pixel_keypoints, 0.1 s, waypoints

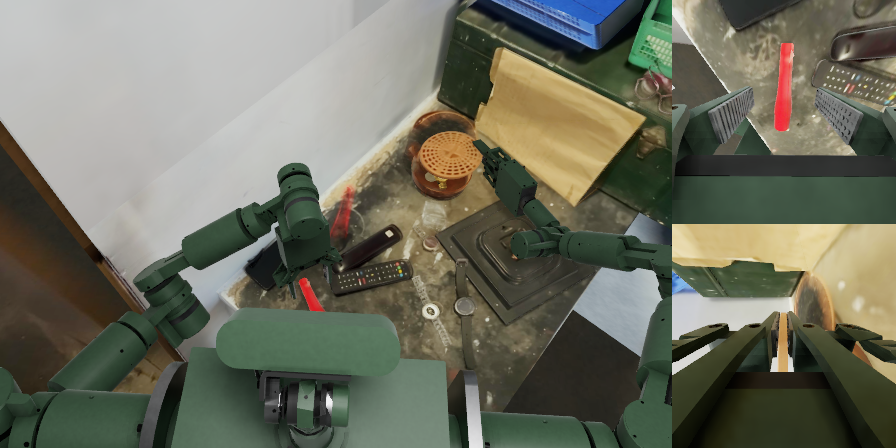R 359 -192 1366, -32 -66 68, 8 70 71, 8. L -55 132 1159, 4 60 80, 89 -38 24, 73. Camera 1145, 0 -53 -85

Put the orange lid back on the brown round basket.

R664439511640391512639401508 L470545500495578501453606500
